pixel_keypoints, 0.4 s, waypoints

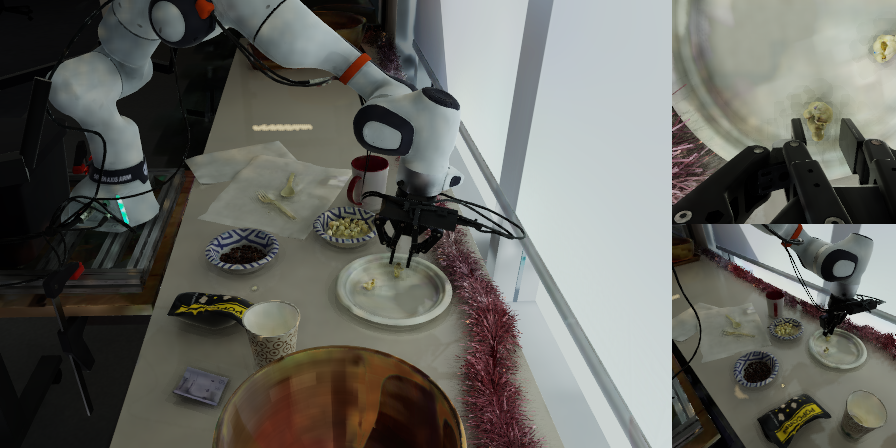R 128 70 1208, -15 83 54, -98 -21 6, 30. Camera 738, 0 -85 -53

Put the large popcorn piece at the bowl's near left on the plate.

R531415547526493548504476555
